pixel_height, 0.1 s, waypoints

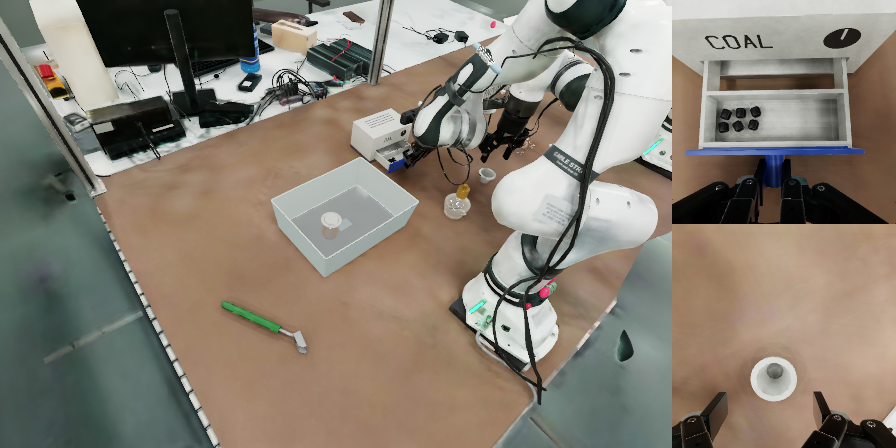R 555 697 902, 0 100 1, 96 0 27, 77. L 297 749 922, -18 95 26, 83 1 56, 17. Camera 788, 5 76 65, 100 -7 0

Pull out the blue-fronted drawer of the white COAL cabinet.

R494159091499500500501 L410164039502499500483
